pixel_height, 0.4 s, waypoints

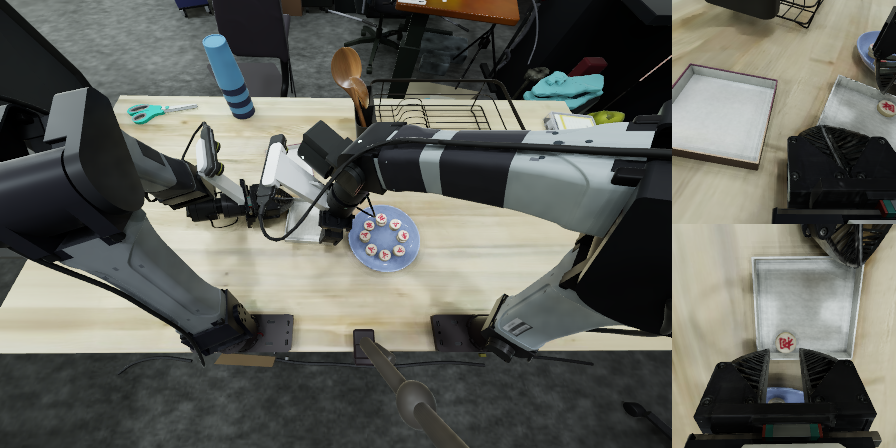R -17 482 208, -28 96 1, 5 0 100, 34. L -113 495 287, 90 30 31, 36 -12 -92, 0. Camera 525, 1 92 40, 100 -2 0

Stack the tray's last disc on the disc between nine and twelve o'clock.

R325229021499501495499 L289201025498500502500
